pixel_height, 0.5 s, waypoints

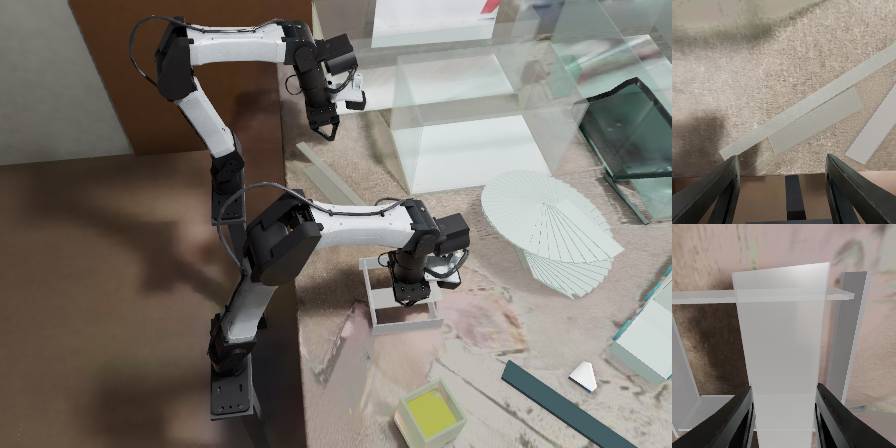R 141 1009 545, 2 100 1, 12 0 -99, 43. L -16 922 935, 24 97 2, 11 -1 -99, 60. Camera 1082, 0 81 58, 100 0 0

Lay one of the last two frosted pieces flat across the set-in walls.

R403298058499500503493 L329126160500500500499
